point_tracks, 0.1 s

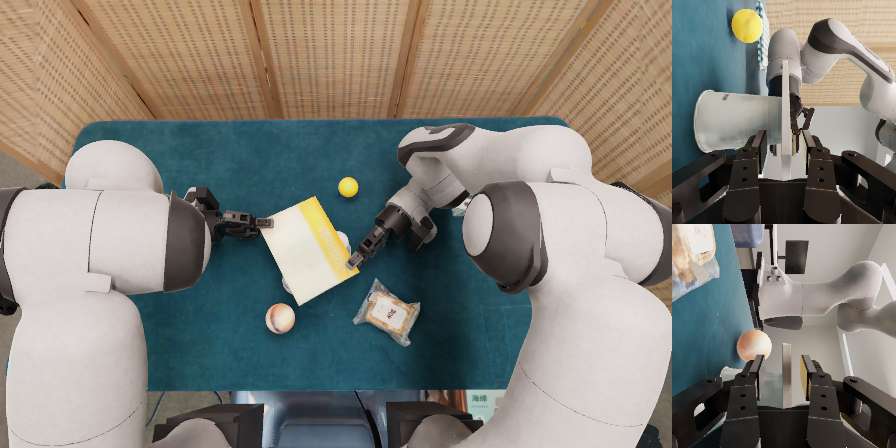R 38 86 791, -70 67 -27, 0 -37 -93, 30. L -157 5 824, 100 0 0, 0 -37 -93, 30. Camera 851, -1 -37 -93
0: (389.6, 226.9, 0.823)
1: (353.1, 266.6, 0.814)
2: (354.0, 260.3, 0.768)
10: (214.3, 226.7, 0.824)
11: (264.9, 222.4, 0.800)
12: (268.9, 230.2, 0.847)

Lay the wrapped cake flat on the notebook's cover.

0: (389.6, 226.9, 0.823)
1: (353.0, 266.6, 0.815)
2: (354.0, 260.3, 0.768)
10: (214.3, 227.8, 0.823)
11: (265.0, 223.6, 0.799)
12: (268.9, 231.6, 0.846)
